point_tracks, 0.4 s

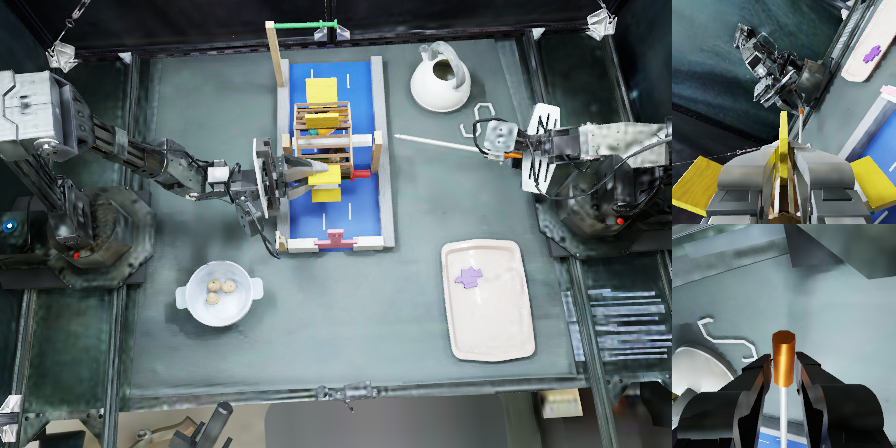R 335 -131 983, -22 -6 97, -18 98 2, 16. L -24 -89 888, 100 -5 1, 3 68 73, 6. Camera 970, -1 -32 -95
0: (551.9, 149.9, 0.866)
1: (514.1, 146.0, 0.983)
2: (510.6, 164.5, 0.983)
10: (252.3, 175.9, 0.887)
11: (322.6, 177.9, 0.897)
12: (321.8, 166.5, 0.878)

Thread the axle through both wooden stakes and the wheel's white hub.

0: (557.3, 161.2, 0.851)
1: (517.3, 141.2, 0.957)
2: (515.3, 151.9, 0.963)
10: (252.3, 175.9, 0.887)
11: (322.5, 176.7, 0.895)
12: (321.9, 167.9, 0.880)
